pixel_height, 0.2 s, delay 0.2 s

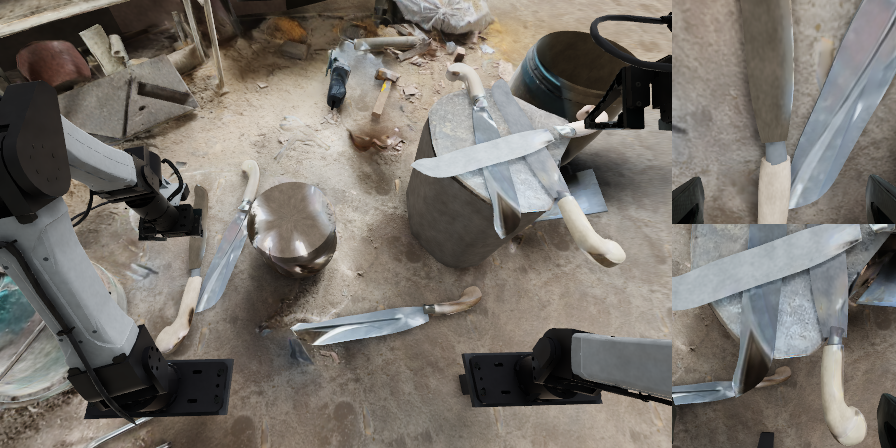R 384 266 307, -2 89 45, 100 1 2, 98. L -345 676 344, -2 100 9, 99 1 12, 82. Camera 820, 3 87 49, 100 -3 0

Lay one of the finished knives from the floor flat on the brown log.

L184234115500497501499
